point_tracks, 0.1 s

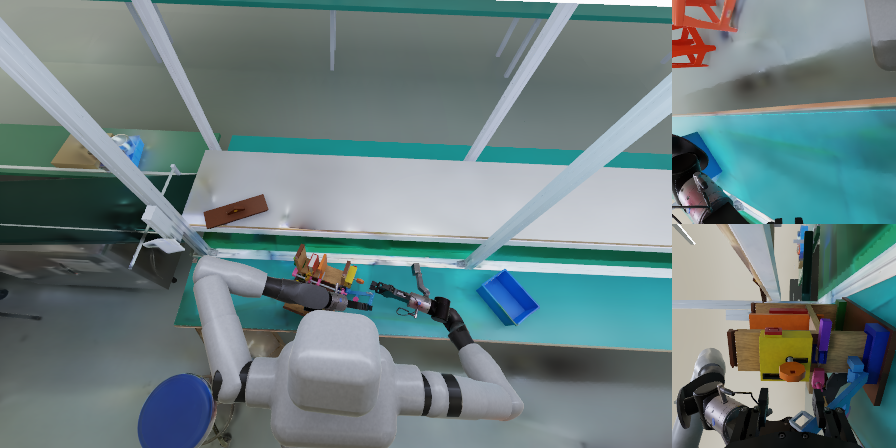R 148 238 1075, -94 -32 15, -3 48 88, 43. L 119 313 1050, 72 31 62, -68 10 73, 12. Camera 1196, 2 -49 -87
0: (405.3, 297.4, 1.058)
1: (376.0, 283.9, 1.048)
2: (373.6, 288.6, 1.103)
10: (345.3, 303.5, 0.975)
11: (364.6, 307.3, 1.062)
12: (371.0, 308.3, 1.038)

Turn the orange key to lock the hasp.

0: (405.2, 297.5, 1.058)
1: (376.0, 283.9, 1.047)
2: (373.5, 288.7, 1.103)
10: (341.5, 301.1, 0.978)
11: (364.2, 306.0, 1.052)
12: (368.0, 306.3, 1.037)
